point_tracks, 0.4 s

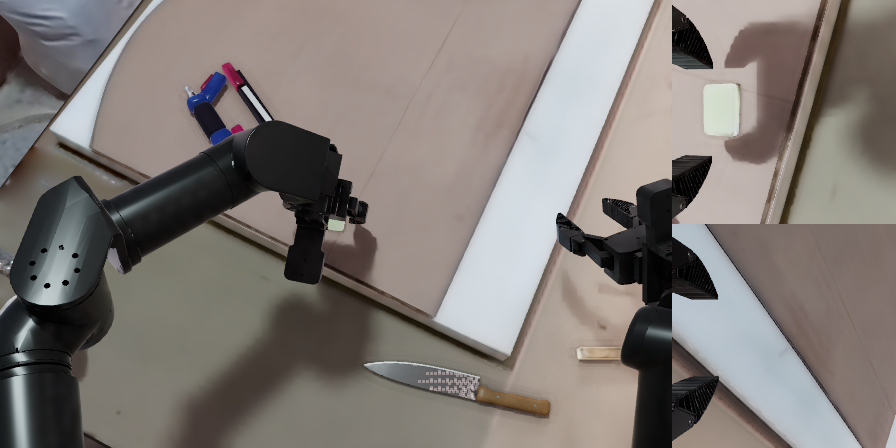R 387 -16 967, -21 -43 88, 95 -30 7, 69. L -14 -22 1026, 4 13 99, -98 -18 7, 77. Camera 1042, 0 -37 -93
0: (631.6, 249.6, 0.861)
1: (557.2, 222.6, 0.963)
2: (609.8, 205.4, 0.970)
10: (322.9, 198.6, 0.907)
11: (299.1, 205.6, 1.029)
12: (356.2, 216.3, 1.023)

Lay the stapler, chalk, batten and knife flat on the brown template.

0: (647.5, 256.7, 0.858)
1: (576.1, 243.8, 0.967)
2: (608.2, 221.7, 0.972)
10: (286.1, 189.4, 0.872)
11: (266.1, 197.3, 0.994)
12: (325.1, 208.3, 0.988)
